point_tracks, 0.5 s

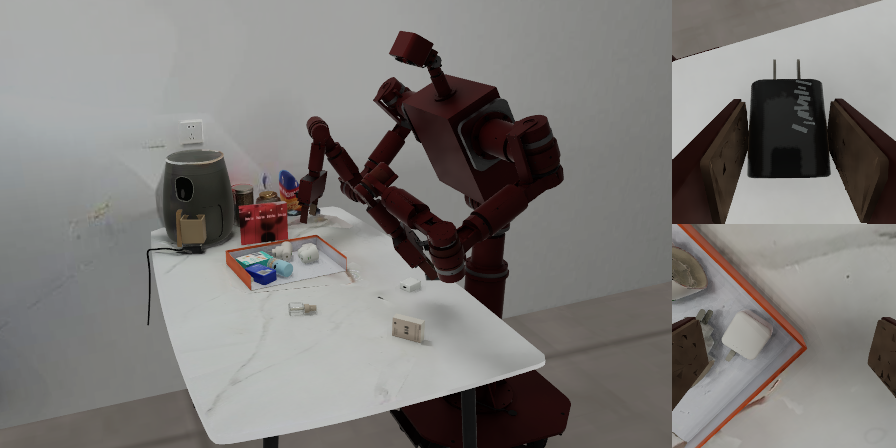R -91 -29 2181, -15 91 39, 32 -33 89, 74. L 254 125 1758, 65 71 26, -1 34 -94, 35. Camera 841, 0 -94 -34
0: (313.3, 181.3, 2.134)
1: (303.2, 219.8, 2.139)
2: (313.3, 210.8, 2.222)
10: (403.4, 239.2, 1.727)
11: (432.9, 275.5, 1.732)
12: (430.2, 266.9, 1.784)

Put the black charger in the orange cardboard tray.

10: (402.5, 235.9, 1.727)
11: (431.5, 271.5, 1.738)
12: (428.9, 264.8, 1.780)
